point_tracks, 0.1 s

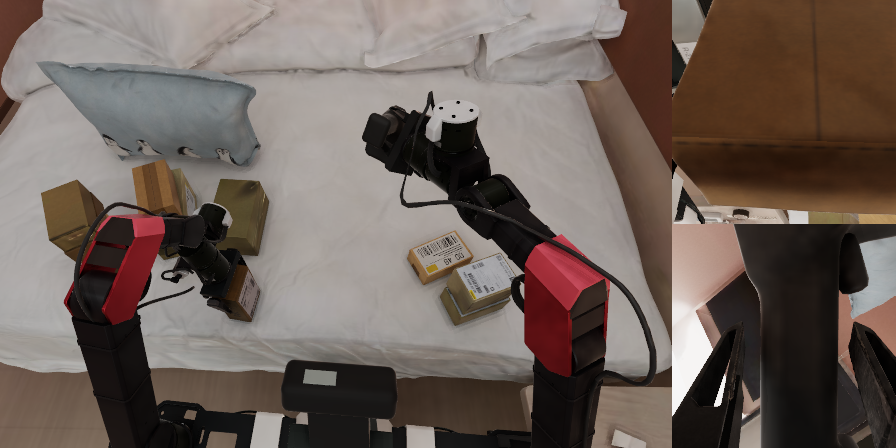R 91 -173 675, -44 -58 68, -39 81 43, 44. L -225 144 865, 23 54 81, 18 -84 51, 100. Camera 919, -2 -52 -85
0: (429.4, 157.0, 0.593)
1: (396.1, 108.4, 0.661)
2: (379.8, 142.2, 0.689)
10: (210.0, 263.4, 0.769)
11: (244.4, 264.3, 0.896)
12: (227.6, 313.5, 0.835)

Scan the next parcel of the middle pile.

0: (429.5, 156.9, 0.593)
1: (390.2, 120.3, 0.671)
2: (385.2, 130.8, 0.679)
10: (217.2, 260.3, 0.747)
11: (245.0, 261.3, 0.878)
12: (227.6, 311.7, 0.815)
